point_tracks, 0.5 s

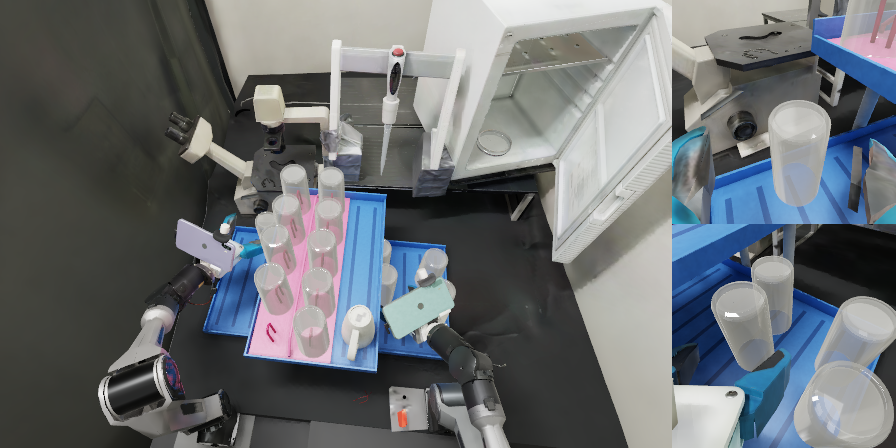R 145 191 954, -32 -28 91, 90 -39 19, 94. L -225 12 1025, 44 -53 73, 88 40 -25, 91. Camera 993, -1 -56 -83
0: (416.2, 322.5, 0.845)
1: (372.8, 307.8, 0.943)
2: (411.4, 288.8, 0.965)
10: (225.8, 253.9, 0.938)
11: (271.2, 236.6, 1.011)
12: (237.9, 220.6, 1.039)

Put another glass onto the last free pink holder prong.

0: (438.0, 303.2, 0.788)
1: (396.3, 292.1, 0.901)
2: (435.9, 266.9, 0.901)
10: (238.2, 244.4, 0.973)
11: (283.9, 232.3, 1.037)
12: (255.5, 214.3, 1.074)
